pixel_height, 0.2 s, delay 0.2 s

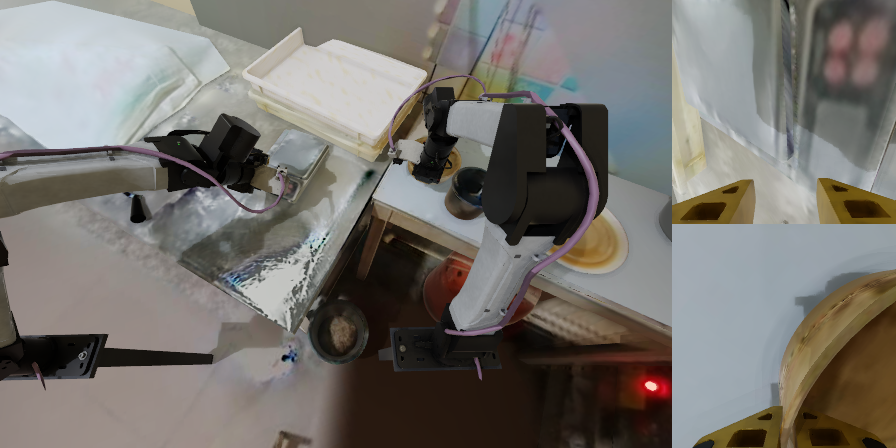R 239 579 443, 11 97 21, 40 -23 89, 4. L -178 532 423, 23 75 62, -27 66 -70, 28. Camera 615, 0 89 46, 100 0 0

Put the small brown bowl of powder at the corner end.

R435154115503500500496 L263169083500500500501
